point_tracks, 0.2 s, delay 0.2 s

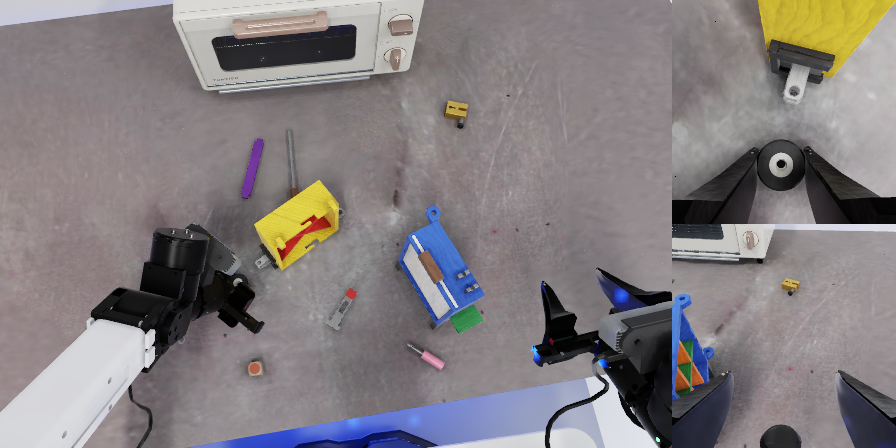R 276 70 584, -20 -63 75, 97 -21 8, 64. L -149 89 759, 28 -5 96, 79 58 -21, 29. Camera 764, 0 -34 -94
0: (641.2, 372.8, 0.494)
1: (539.8, 292.4, 0.581)
2: (607.7, 276.4, 0.587)
10: (192.8, 298.0, 0.644)
11: (249.3, 293.0, 0.754)
12: (224.9, 273.5, 0.764)

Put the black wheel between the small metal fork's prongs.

0: (641.3, 372.9, 0.494)
1: (540.0, 292.3, 0.581)
2: (607.6, 276.4, 0.587)
10: (198.5, 290.7, 0.643)
11: (252.8, 282.3, 0.753)
12: (234.4, 267.8, 0.761)
